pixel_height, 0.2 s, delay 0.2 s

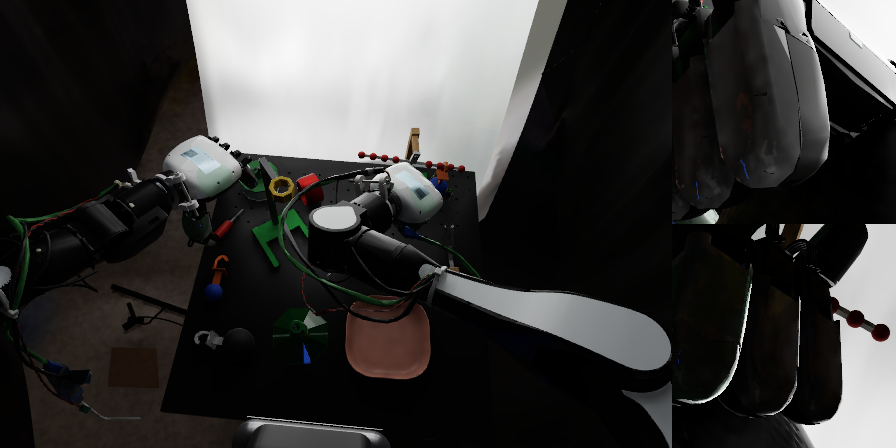R 73 638 393, -35 73 59, -86 0 -51, 30, tips 39 99 70, 40 44 75, 24 75 5, 40 72 -8, 55 71 -20. L -172 646 409, 36 93 -2, 54 -19 82, 95, tips 11 -132 82, 13 -12 86, 14 -73 18, 31 -74 7, 48 -74 -3. Camera 740, 1 86 51, 100 -1 0

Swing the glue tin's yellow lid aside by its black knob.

R368212102507501505507t500500500i500501500
